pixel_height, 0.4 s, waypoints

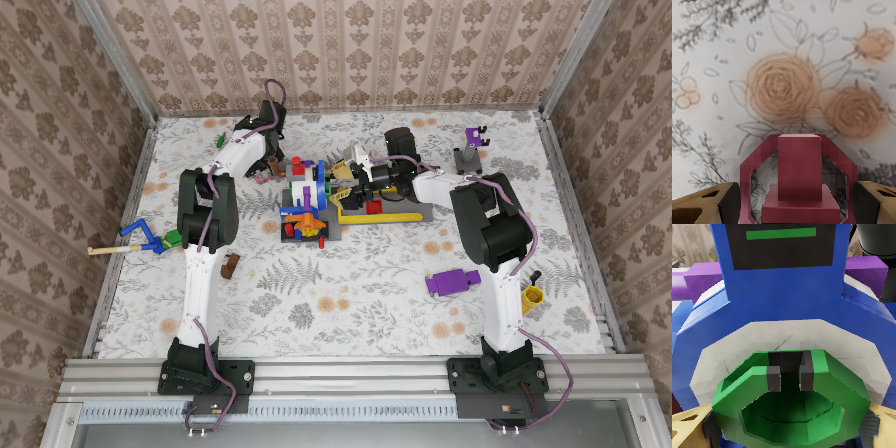R -31 828 564, -97 23 -4, -4 3 100, 62. L -241 920 709, -31 87 39, 81 2 59, 52. Camera 948, -3 87 49, 100 3 0

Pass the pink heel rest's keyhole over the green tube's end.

R333186120504501499460 L258161031501501498501
